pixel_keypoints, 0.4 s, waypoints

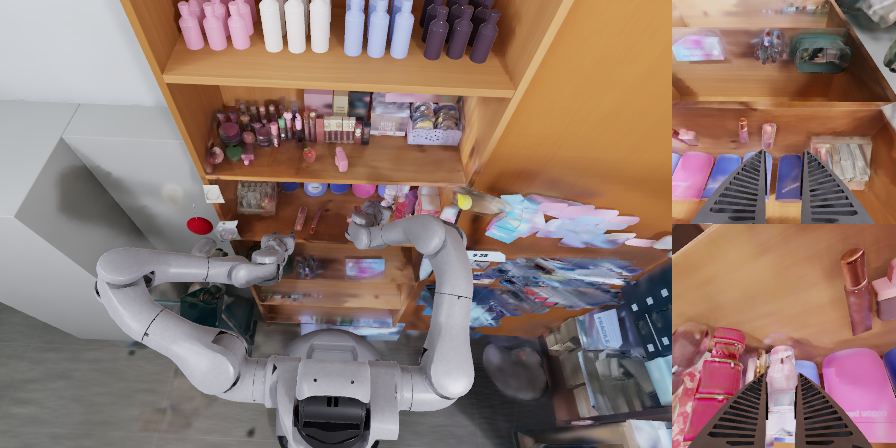R 189 -71 1456, 35 -25 90, -88 -42 23, 33. L -183 39 1316, 2 -24 97, -100 -5 0, 43. Camera 1270, 2 -52 -85

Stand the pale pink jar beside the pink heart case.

R546501377553493395542489390 L443531500439516500459517500
